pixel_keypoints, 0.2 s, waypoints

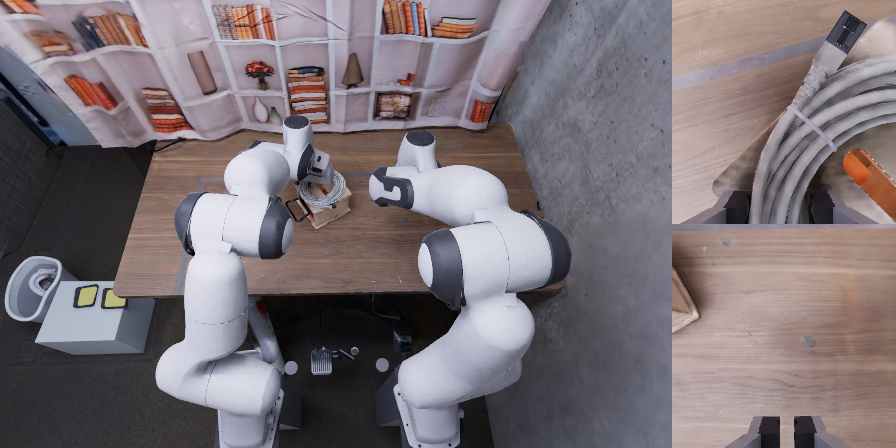R 207 -70 1158, 0 50 87, 100 -3 1, 8. L -108 -140 1273, 0 51 86, 97 20 -12, 31. Camera 1162, 0 -50 -87

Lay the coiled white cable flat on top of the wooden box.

R573431500555467500578466500 L466405499482442498455435502
